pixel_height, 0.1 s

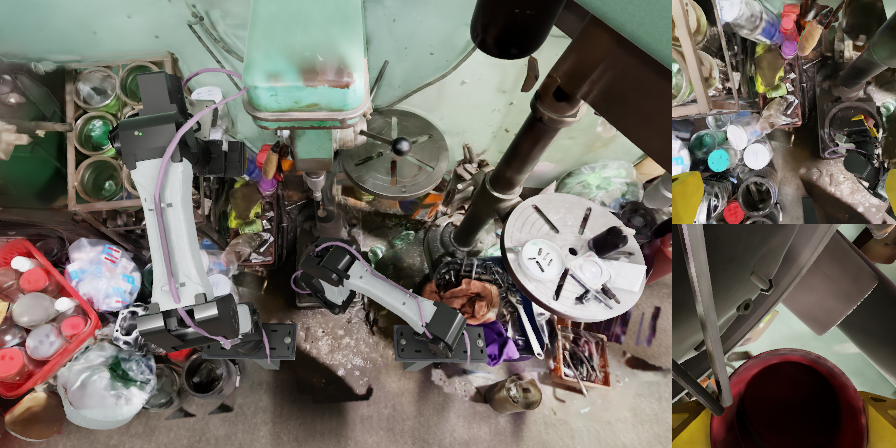R 12 1151 482, 17 35 92, -63 -68 38, 64. L -235 584 436, -1 86 51, 100 2 -1, 94. Camera 1288, 1 89 46, 100 -1 0

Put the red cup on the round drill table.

R338249151505495494493 L210161704
